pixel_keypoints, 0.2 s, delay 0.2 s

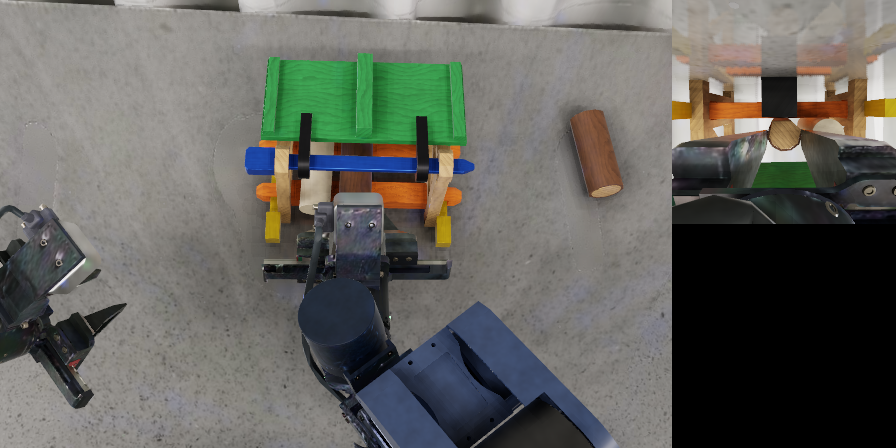R 18 -18 840, 0 -79 61, -100 0 -1, 32. L -202 60 734, 55 -19 81, -63 -73 26, 36. Camera 834, 0 -35 -94

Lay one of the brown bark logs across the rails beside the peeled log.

R520630500552473500486473500 L143666500248571499282639501
